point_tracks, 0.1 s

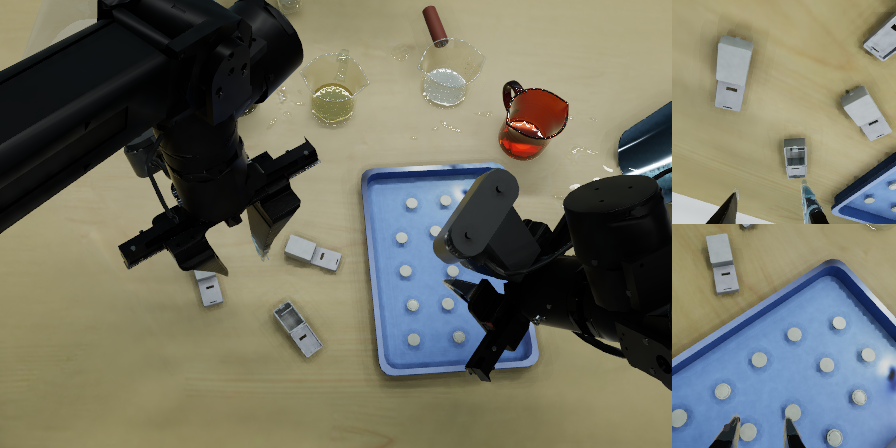R 111 45 693, -58 -8 81, 57 -74 35, 21. L -79 29 670, 10 59 80, 83 -49 25, 33. Camera 711, 4 -40 -92
0: (576.8, 295.8, 0.597)
1: (450.9, 293.5, 0.686)
2: (475.2, 257.7, 0.701)
10: (209.4, 165.9, 0.574)
11: (269.1, 242.5, 0.676)
12: (215.0, 273.8, 0.663)

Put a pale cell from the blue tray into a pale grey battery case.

0: (577.3, 296.0, 0.595)
1: (450.6, 293.8, 0.685)
2: (474.4, 258.4, 0.699)
10: (214.5, 161.1, 0.578)
11: (279.3, 246.7, 0.674)
12: (226.5, 278.9, 0.660)
